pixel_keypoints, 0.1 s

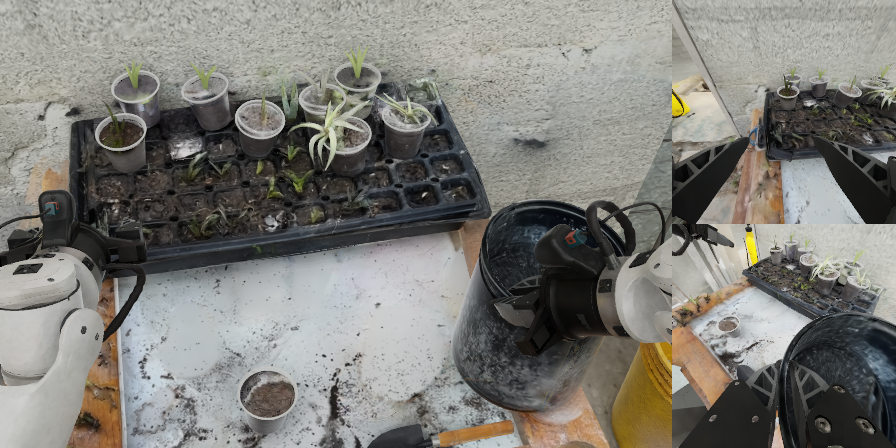R 180 89 881, -56 10 82, 63 -58 51, 9. L -285 7 941, -10 -33 94, 99 -7 8, 80. Camera 951, 2 -63 -78

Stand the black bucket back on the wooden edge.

R755587500659600504669582498 L232569500299505500208514500
